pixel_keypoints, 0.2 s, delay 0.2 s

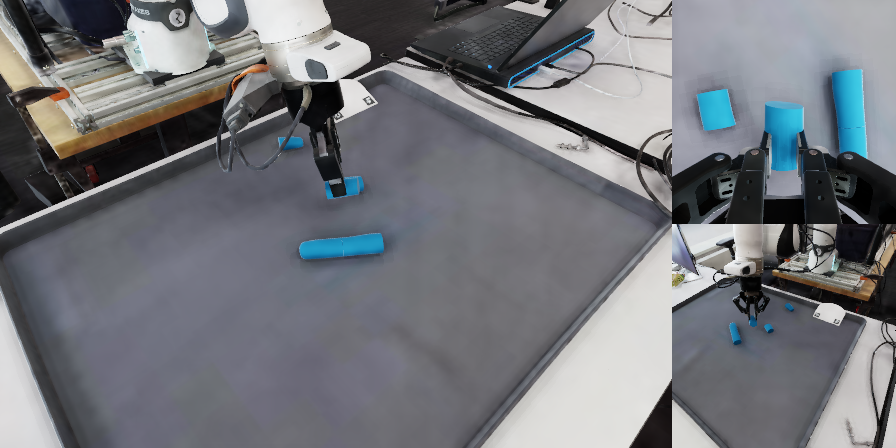R 2 -58 642, 23 79 56, 1 58 -82, 21. Camera 478, 1 -70 -71

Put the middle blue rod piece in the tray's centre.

R447307522463410524465420554
